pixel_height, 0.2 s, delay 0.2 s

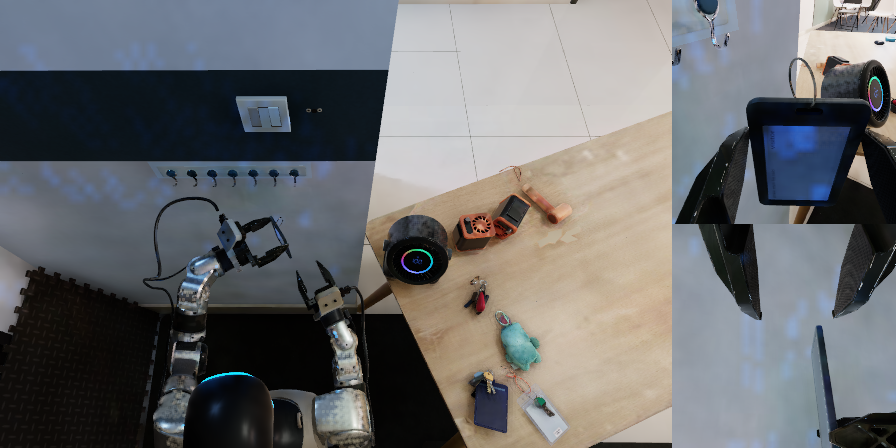R -66 948 364, -45 -14 88, -89 -2 -46, 45. L -133 879 421, 87 1 50, 50 -2 -87, 68. Camera 1121, -1 89 45, 100 1 0

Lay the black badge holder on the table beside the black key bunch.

R299268189506495502499 L276234243500500500459
